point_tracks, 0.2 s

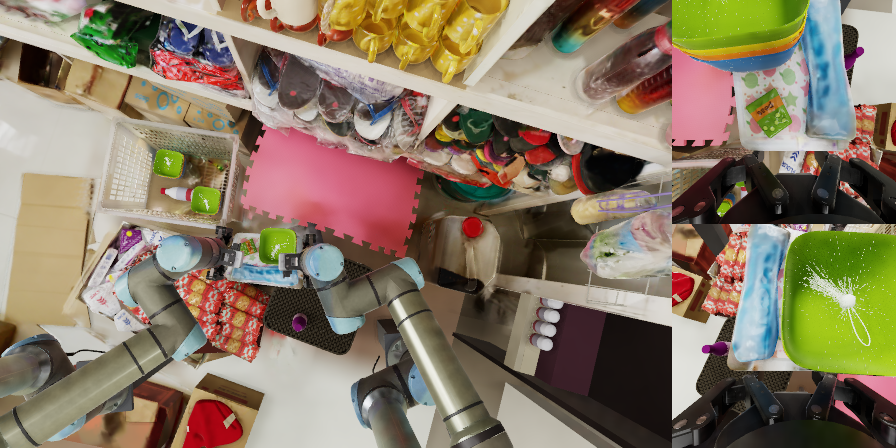R -85 103 1068, -22 7 97, -2 -100 7, 76. L -302 83 1063, 7 8 99, -18 98 -7, 77. Camera 1629, 4 -7 -100
0: (312.5, 261.3, 0.952)
1: (306.2, 277.1, 1.065)
2: (305.8, 243.4, 1.072)
10: (212.6, 253.1, 0.943)
11: (226.0, 270.3, 1.059)
12: (232.7, 236.5, 1.066)

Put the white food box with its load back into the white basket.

0: (288.5, 246.4, 0.951)
1: (284.5, 263.7, 1.064)
2: (284.2, 230.2, 1.071)
10: (189.3, 238.6, 0.941)
11: (205.5, 257.2, 1.057)
12: (212.4, 223.7, 1.063)
